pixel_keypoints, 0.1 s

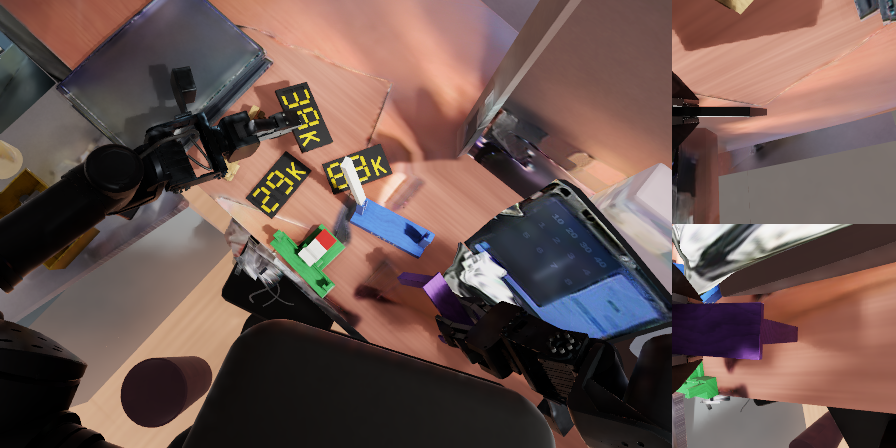R 174 135 707, -41 -13 90, -76 60 -26, 34. L -78 -173 818, 84 -35 42, 38 -18 -91, 7. Camera 853, 0 -20 -98

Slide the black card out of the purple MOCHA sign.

R669704475625662483616678498 L408372498466331522462341512
